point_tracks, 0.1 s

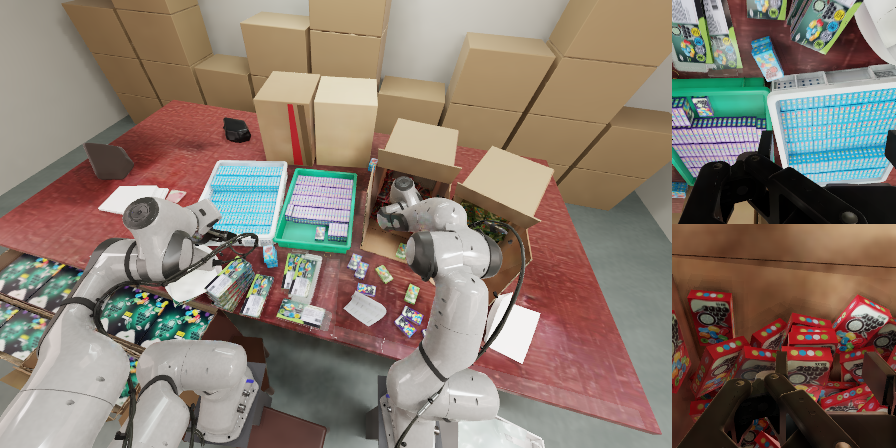R 299 -43 1284, 14 31 94, -95 -24 22, 63. L -379 46 838, 0 20 98, -99 -12 3, 88. Camera 1078, 2 -64 -77
0: (398.5, 206.1, 1.171)
1: (404.6, 217.2, 1.275)
2: (388.0, 213.4, 1.293)
10: (200.0, 232.1, 0.721)
11: (202.8, 236.3, 0.840)
12: (235.6, 240.2, 0.837)

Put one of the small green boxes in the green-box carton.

0: (398.6, 211.5, 1.134)
1: (405.4, 222.9, 1.238)
2: (385.6, 219.9, 1.253)
